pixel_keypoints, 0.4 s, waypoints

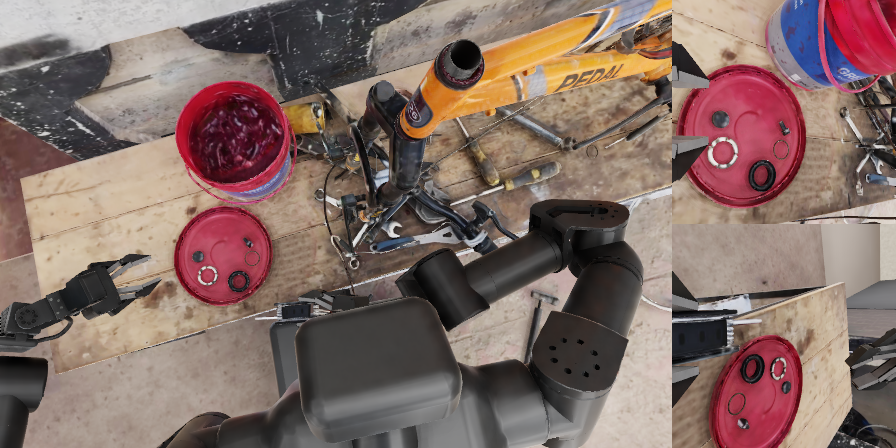R -56 168 868, -84 1 54, 5 -100 9, 42. L -352 89 843, 59 -29 75, 42 91 2, 37. Camera 969, 0 -17 -99

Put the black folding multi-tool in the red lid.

R460616532411590527415576520 L248610500320594500305548500
